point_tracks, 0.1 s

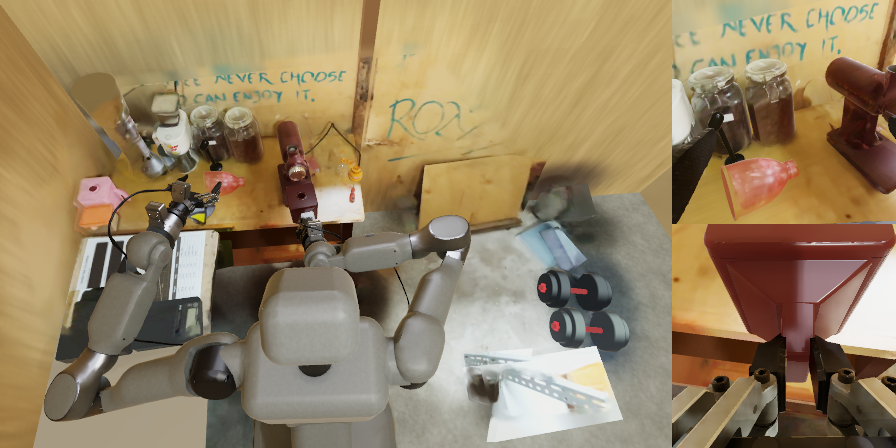R -103 -6 1331, -18 -33 93, 97 -19 12, 16. L -391 -136 1139, 22 -67 71, 97 21 -11, 100. Camera 1235, 1 -50 -87
0: (310.6, 234.2, 1.219)
1: (301.4, 223.1, 1.328)
2: (311.6, 221.2, 1.333)
10: (184.8, 203.7, 1.054)
11: (224.0, 182.3, 1.133)
12: (186.3, 174.4, 1.146)

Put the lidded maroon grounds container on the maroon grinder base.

0: (309.7, 231.3, 1.226)
1: (302.9, 220.0, 1.336)
2: (308.5, 218.9, 1.338)
